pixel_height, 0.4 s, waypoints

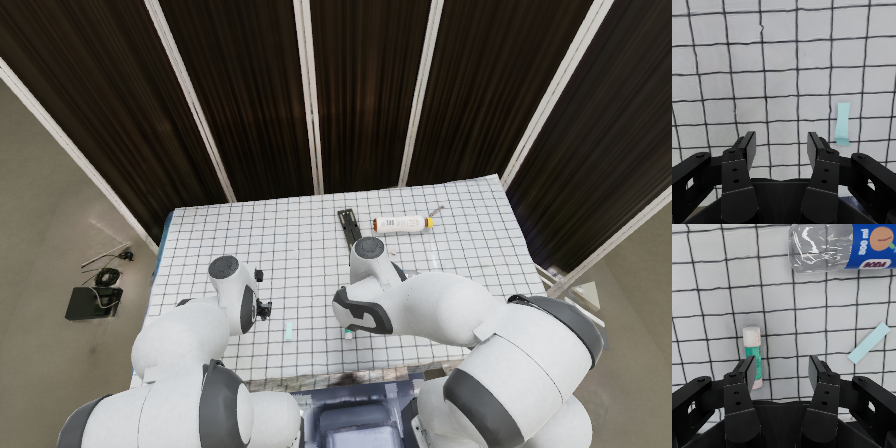R 56 1034 419, 0 100 0, 100 0 -1, 48. L -277 1043 379, 0 100 1, 100 0 0, 46. Camera 1159, -2 82 57, 100 3 0

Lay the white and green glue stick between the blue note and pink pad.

R366304129500500500501 L254316116500500500501
